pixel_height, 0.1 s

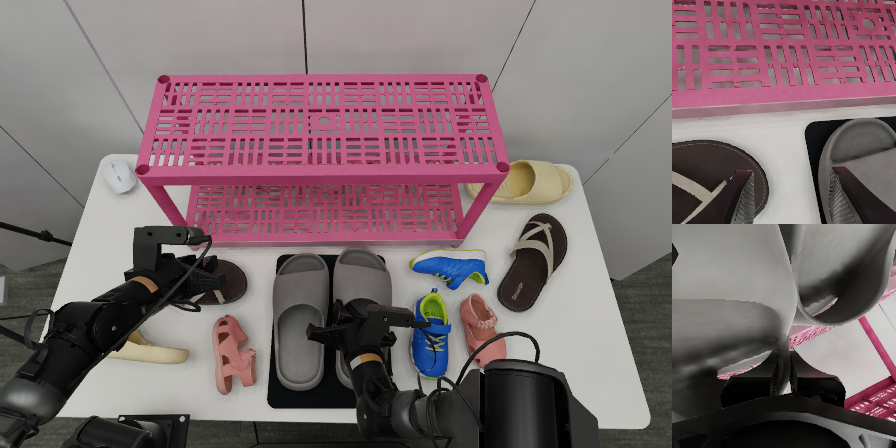R 21 764 226, -24 49 84, -90 -43 -2, 9. L -214 647 266, 28 70 65, 96 -25 -14, 32. Camera 866, 1 89 46, 100 -1 0

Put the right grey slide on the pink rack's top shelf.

R342301152508494505491 L201262219500500500499
